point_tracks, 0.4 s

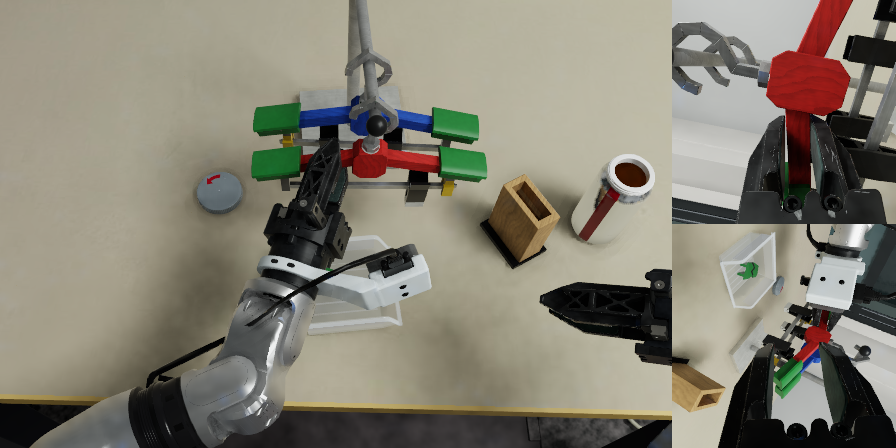R 172 63 521, -85 -4 53, -48 -34 -81, 29. L -1 -60 600, 30 -89 34, 23 42 88, 15. Camera 670, 0 -46 -89
0: (743.2, 325.3, 0.457)
1: (567.4, 313.8, 0.540)
2: (553.5, 298.3, 0.501)
10: (290.6, 280.2, 0.560)
11: (339.4, 165.4, 0.616)
12: (330.1, 145.2, 0.585)

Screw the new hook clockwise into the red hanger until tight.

0: (743.1, 325.3, 0.457)
1: (567.4, 313.8, 0.541)
2: (553.3, 298.3, 0.501)
10: (290.7, 279.7, 0.561)
11: (341.2, 168.8, 0.623)
12: (328.1, 140.8, 0.580)
